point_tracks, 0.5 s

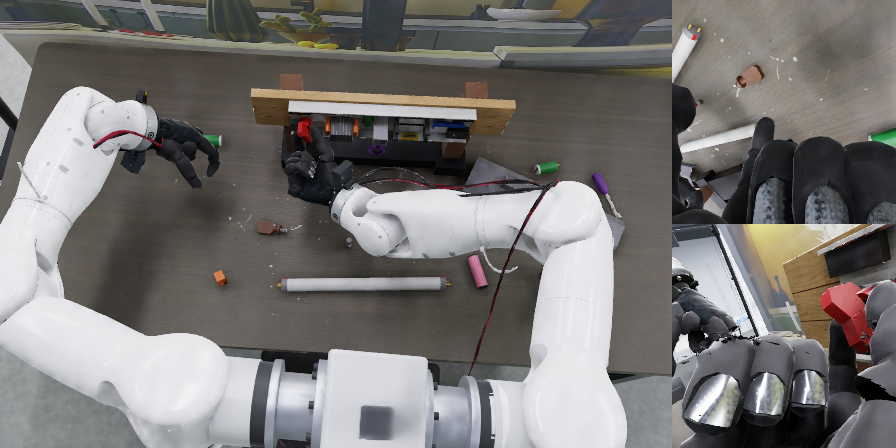R -57 -172 1152, -3 -99 10, 91 -7 -40, 16, tips 10 -141 200, 9 -161 190, 2 -128 109, 15 -127 98, 24 -125 89. L -262 -85 1162, 40 86 32, 22 -43 88, 49, tips -27 128 196, -16 185 192, -18 123 105, -6 123 92, 0 126 80. Camera 1253, 1 -34 -94
0: (307.0, 195.5, 1.140)
1: (297.0, 133.4, 1.160)
2: (314.0, 131.0, 1.145)
3: (0.010, -0.141, 0.200)
4: (0.009, -0.161, 0.190)
5: (0.002, -0.128, 0.109)
6: (0.015, -0.127, 0.098)
7: (0.024, -0.125, 0.089)
10: (166.7, 121.4, 1.124)
11: (205.1, 172.8, 1.192)
12: (190.1, 185.9, 1.132)
13: (-0.027, 0.128, 0.196)
14: (-0.016, 0.185, 0.192)
15: (-0.018, 0.123, 0.105)
16: (-0.006, 0.123, 0.092)
17: (0.000, 0.126, 0.080)

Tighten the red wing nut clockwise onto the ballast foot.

0: (299.5, 194.5, 1.143)
1: (299.5, 131.1, 1.155)
2: (310.0, 131.8, 1.154)
3: (0.010, -0.142, 0.200)
10: (166.7, 121.4, 1.124)
11: (205.3, 172.6, 1.193)
12: (189.9, 186.1, 1.131)
13: (-0.026, 0.128, 0.197)
14: (-0.016, 0.184, 0.192)
16: (-0.006, 0.123, 0.093)
